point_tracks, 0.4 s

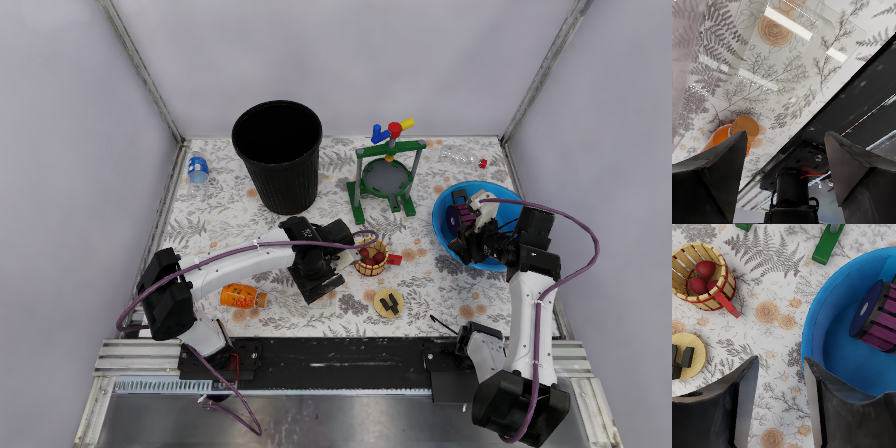R 291 39 867, -51 -30 81, 81 -50 32, 39. L -75 155 878, 6 44 90, 51 76 -40, 64. Camera 961, -1 -51 -86
0: (501.0, 259.2, 0.770)
1: (448.5, 246.8, 0.857)
2: (465.8, 234.1, 0.876)
10: (297.3, 271.8, 0.770)
11: (313.3, 302.1, 0.861)
12: (297.0, 273.4, 0.895)

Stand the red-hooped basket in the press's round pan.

0: (489.9, 257.1, 0.807)
1: (436.6, 252.5, 0.882)
2: (449.3, 236.0, 0.906)
10: (269.1, 270.4, 0.764)
11: (285.0, 304.3, 0.850)
12: (277.1, 272.3, 0.889)
